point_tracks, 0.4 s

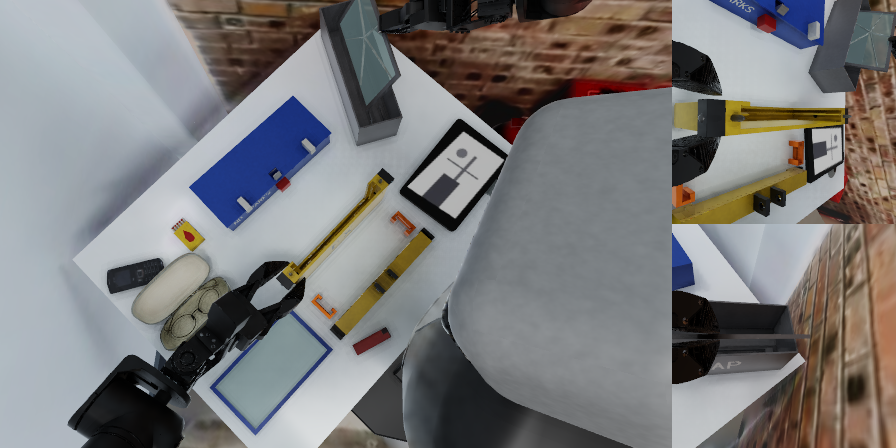R 90 -367 785, -51 -16 85, 86 -16 48, 5. L -80 93 775, 57 -48 66, 72 68 -14, 36. Camera 854, 0 -19 -98
0: (427.9, 11.5, 0.684)
1: (378.2, 28.2, 0.779)
2: (389.0, 29.1, 0.791)
10: (246.7, 314.2, 0.695)
11: (303.8, 284.5, 0.771)
12: (282.3, 263.4, 0.779)

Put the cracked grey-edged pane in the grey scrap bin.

0: (426.7, 19.8, 0.702)
1: (379.7, 35.4, 0.800)
2: (388.1, 36.0, 0.809)
10: (246.8, 314.3, 0.695)
11: (303.9, 284.6, 0.771)
12: (282.4, 263.5, 0.779)
